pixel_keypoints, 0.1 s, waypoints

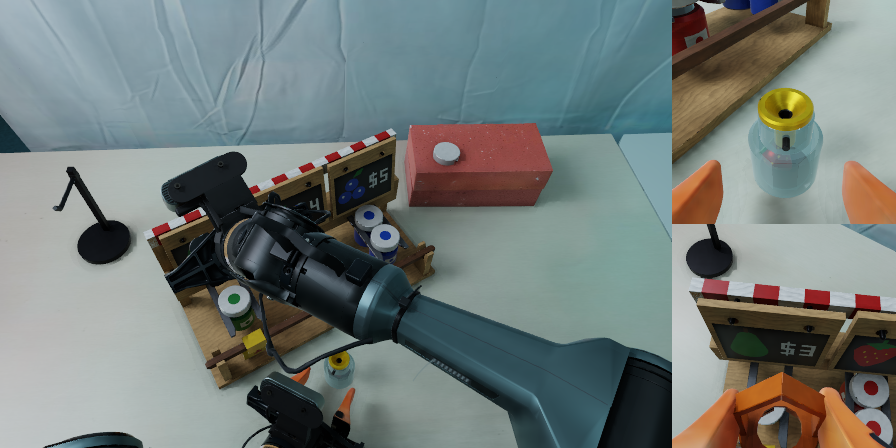R -126 21 594, -37 -1 93, 83 -46 32, 43. L -13 229 707, 42 -42 80, 89 37 -27, 65. Camera 746, 0 -60 -80

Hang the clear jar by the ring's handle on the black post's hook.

R416534501387533513402521489 L450843503521766501465722503
